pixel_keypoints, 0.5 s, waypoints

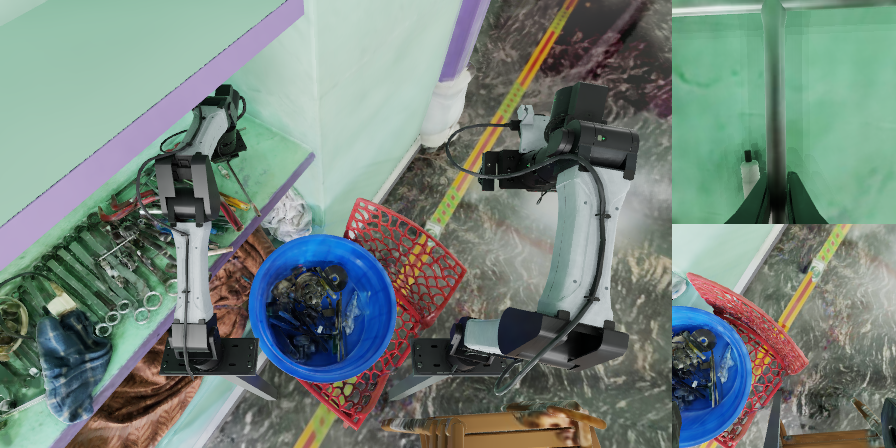R 326 -88 698, -1 2 100, 100 2 1, 98. L -319 -186 1057, -27 30 92, 85 -37 37, 8. Camera 868, 1 -49 -87

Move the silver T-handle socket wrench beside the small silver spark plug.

R707414500 L407371503410395504404397509
